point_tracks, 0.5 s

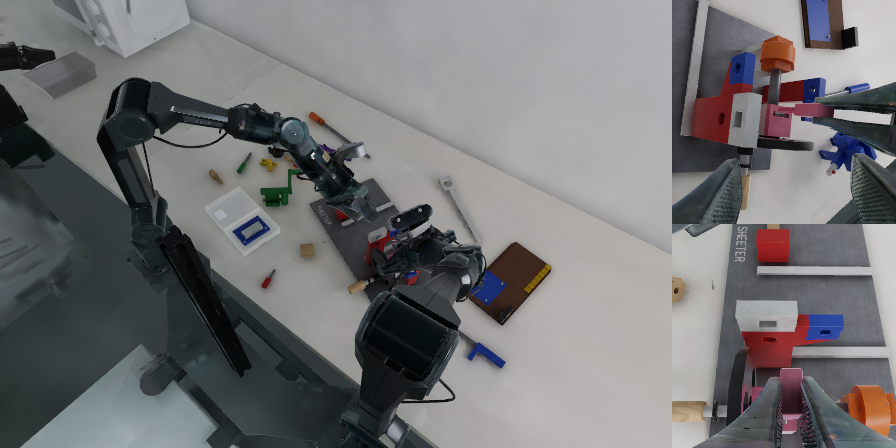R 132 47 907, -31 -8 95, 88 -40 25, 11. L 54 -21 896, 64 65 41, 47 9 -88, 59. Camera 907, 0 -58 -81
0: (430.7, 255.5, 0.793)
1: (394.4, 250.0, 0.903)
2: (407.0, 243.9, 0.911)
10: (324.3, 172.0, 0.847)
11: (373.5, 215.0, 0.862)
12: (353.0, 212.2, 0.931)

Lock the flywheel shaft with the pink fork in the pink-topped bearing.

0: (430.0, 258.5, 0.799)
1: (395.5, 252.6, 0.910)
2: (403.7, 248.6, 0.915)
10: (324.3, 172.0, 0.847)
11: (373.5, 215.0, 0.862)
12: (352.9, 212.2, 0.931)
